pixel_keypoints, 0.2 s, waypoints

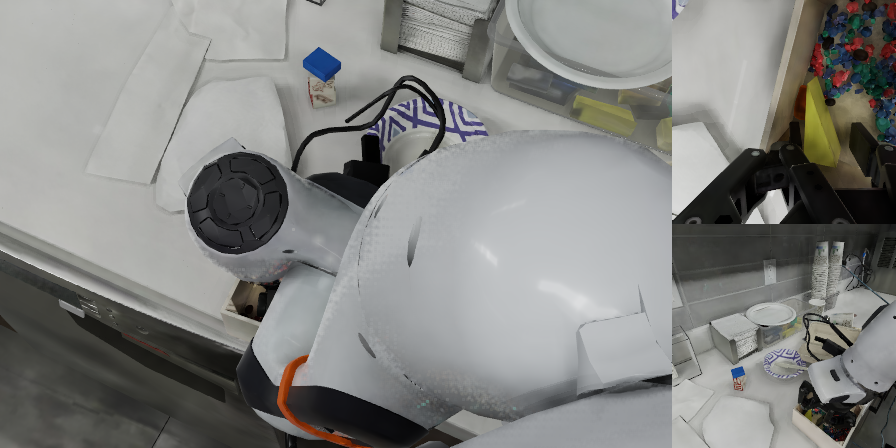R -53 36 854, 4 15 99, -10 98 -14, 42. Camera 799, 0 -48 -88

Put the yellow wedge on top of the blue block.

R439529500453534497451564503
